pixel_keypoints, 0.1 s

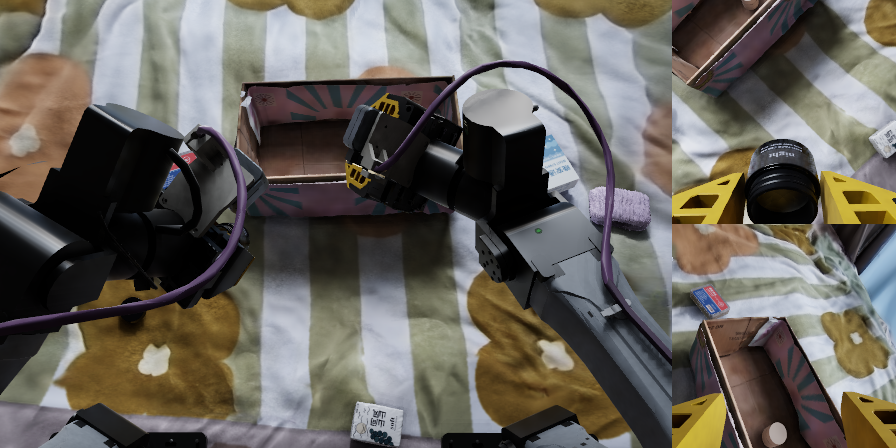R 34 -92 660, -69 -41 60, 40 -91 -16, 55. L -111 17 591, 40 2 92, 72 62 -32, 34. Camera 865, 1 -38 -93

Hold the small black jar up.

R619439481504413450536310440 L269536411395532417360484416
